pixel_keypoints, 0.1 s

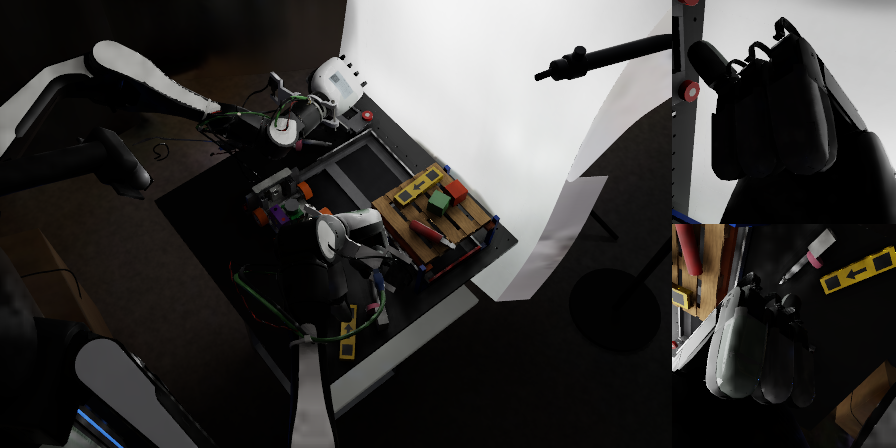R 34 104 1075, -13 75 65, -35 57 -74, 82, tips 33 124 72, 35 16 80, 23 74 6, 39 72 -7, 54 70 -20. L -17 -238 1387, 22 31 92, 69 -72 9, 37, tips 35 -105 75, 36 -42 78, 19 -74 13, 34 -73 -1, 48 -73 -14. Camera 1142, 0 -51 -86

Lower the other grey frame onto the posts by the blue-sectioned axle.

R534514500533567502510635498t500500500i500500500 L483283508507312507491339508r500500500
